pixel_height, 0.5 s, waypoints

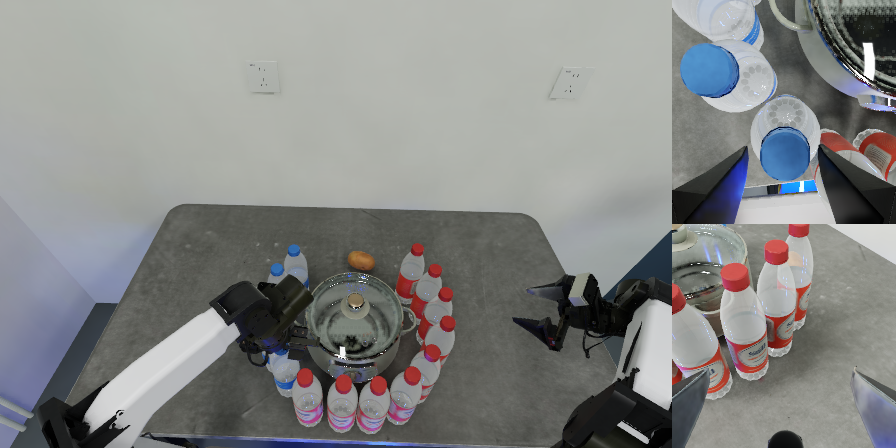R 406 634 388, -66 55 52, 63 1 78, 87. L -107 672 313, 2 97 24, 99 2 -14, 43. Camera 890, 1 71 70, 100 -1 0

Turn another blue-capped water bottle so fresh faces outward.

R526306256500500500501 L279340246499526500501
